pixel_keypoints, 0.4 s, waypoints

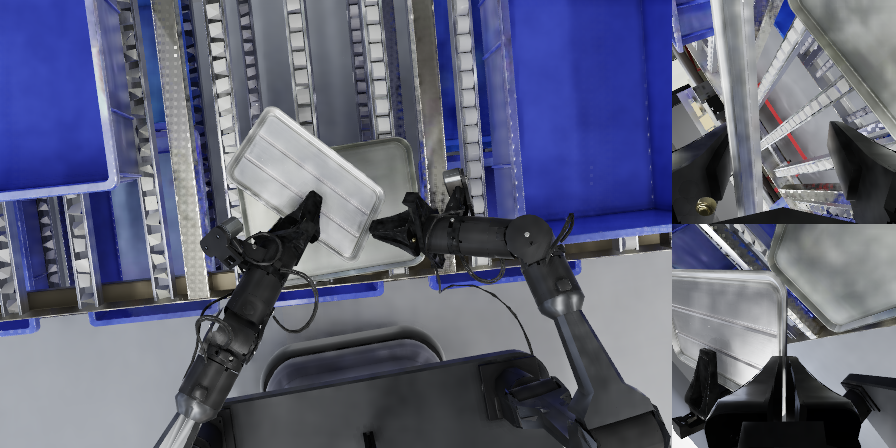R 63 8 833, -86 -6 51, 37 61 70, 2. L -51 -25 818, 35 -73 58, -53 36 77, 64. Camera 1118, 0 -8 -100

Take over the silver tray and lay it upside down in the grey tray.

R614516501539502503542512499 L431574477452492478480461469
